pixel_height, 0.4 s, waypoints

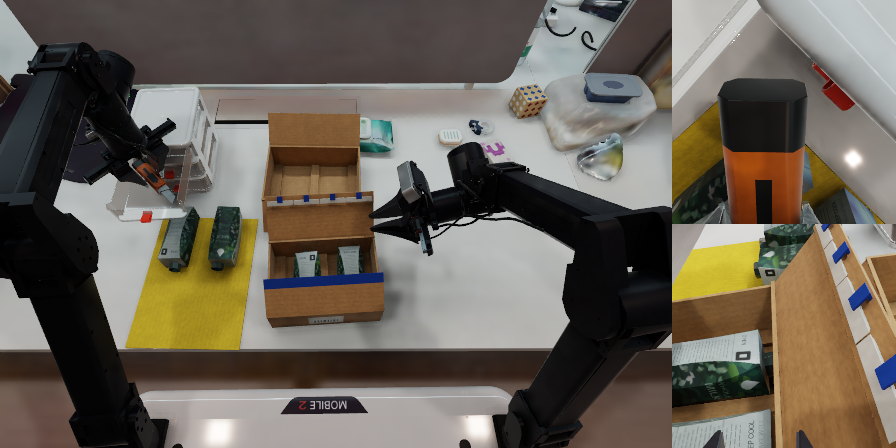R 78 577 342, -95 31 -8, -3 15 99, 29. L -349 566 432, -1 100 2, 67 -1 75, 24. Camera 704, 0 86 50, 100 -1 0

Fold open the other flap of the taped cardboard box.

R390243135468494487501 L154182127496501497476
